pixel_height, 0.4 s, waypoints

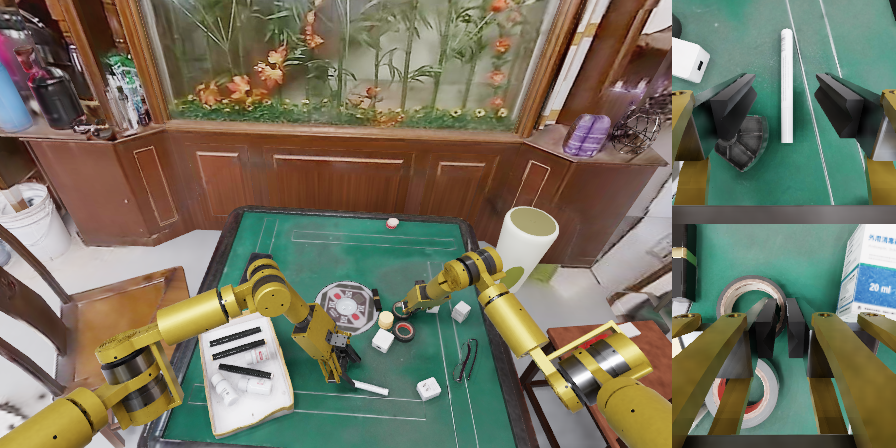R 244 956 694, -6 90 42, 99 1 12, 8. L 64 904 471, 50 86 -7, -25 7 -97, 52. Camera 975, 2 67 74, 100 -3 0

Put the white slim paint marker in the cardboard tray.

R412306038500500500492 L354376050500500500491
